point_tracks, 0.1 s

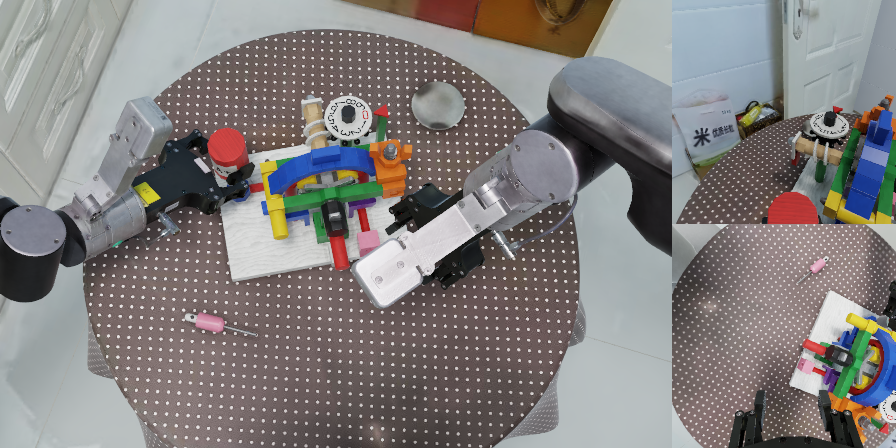R 78 23 893, -39 32 87, -57 -82 5, 50. L -120 -72 1036, 66 -40 63, 66 71 -24, 40. Camera 1075, 0 -32 -95
0: (482.9, 205.9, 0.789)
1: (438.5, 278.8, 0.891)
2: (396.6, 218.2, 0.895)
10: (141.5, 200.6, 0.960)
11: (244.9, 177.9, 1.028)
12: (210.7, 140.3, 1.043)

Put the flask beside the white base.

0: (482.5, 205.7, 0.789)
1: (438.4, 278.9, 0.891)
2: (396.1, 217.8, 0.895)
10: (144.2, 204.7, 0.969)
11: (235.0, 169.8, 1.042)
12: (223.7, 157.4, 1.047)
